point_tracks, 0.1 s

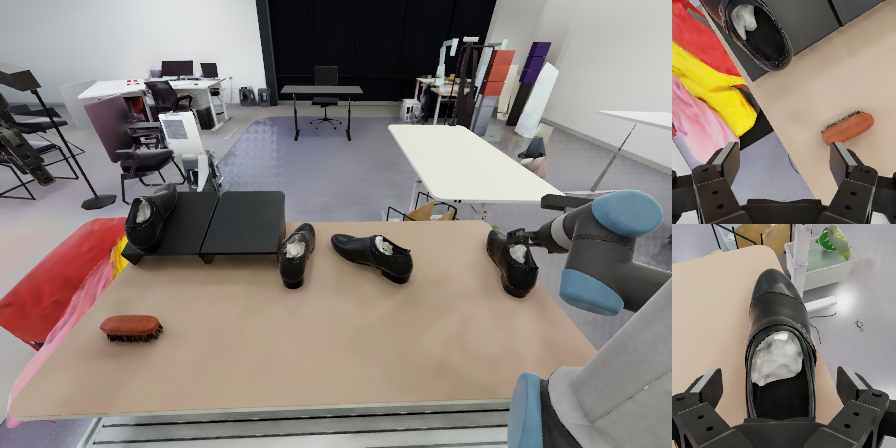R 501 57 687, 16 26 95, 96 17 -21, 85. L -548 -94 485, 0 72 70, 87 35 -35, 66. Camera 573, 1 -81 -59
0: (560.4, 236.1, 0.573)
1: (508.3, 242.6, 0.698)
2: (553.9, 250.1, 0.676)
10: (-28.3, 104.5, 0.401)
11: (46.0, 179.3, 0.470)
12: (23.4, 166.1, 0.500)

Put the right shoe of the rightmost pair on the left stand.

0: (559.2, 238.4, 0.576)
1: (507.5, 244.4, 0.701)
2: (552.9, 251.9, 0.679)
10: (-28.4, 104.4, 0.401)
11: (46.0, 179.2, 0.470)
12: (23.4, 166.0, 0.500)
